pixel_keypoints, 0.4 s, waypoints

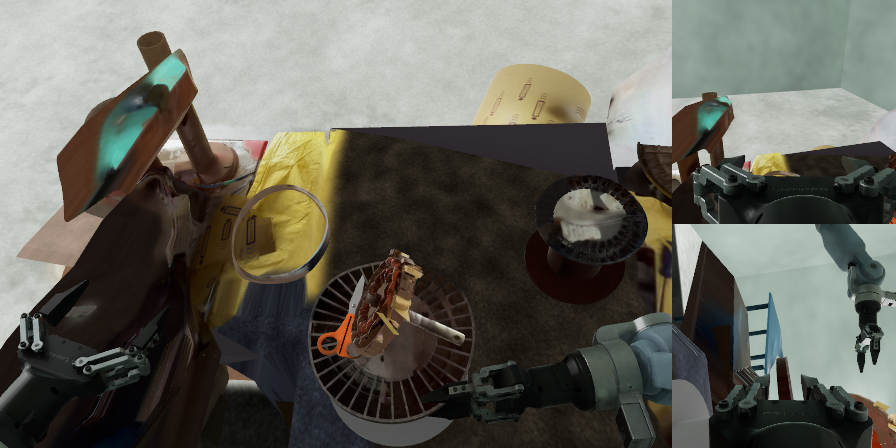R 116 224 751, -98 18 5, -16 -67 -73, 35. L -223 74 652, 38 -62 68, 92 23 -30, 104. Camera 925, -14 -54 -83

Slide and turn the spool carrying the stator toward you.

R660825460562793502563762497
